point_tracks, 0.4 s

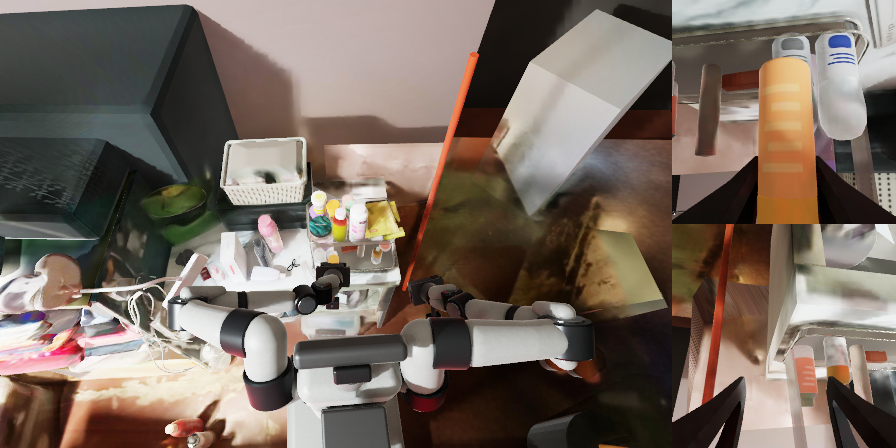R 260 191 1180, -15 -10 98, -97 21 -13, 52. L -8 133 1192, 1 -30 96, -100 -2 1, 32. Camera 1225, -1 -51 -86
0: (432.8, 294.9, 1.062)
1: (428.1, 281.3, 1.184)
2: (406.9, 286.5, 1.175)
10: (332.8, 281.8, 1.077)
11: (325.5, 265.0, 1.192)
12: (341.7, 265.4, 1.192)

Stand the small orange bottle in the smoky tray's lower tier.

0: (432.7, 294.9, 1.062)
1: (427.9, 281.2, 1.184)
2: (406.8, 286.5, 1.175)
10: (341.1, 280.8, 1.083)
11: (332.5, 264.9, 1.197)
12: (346.5, 264.5, 1.198)
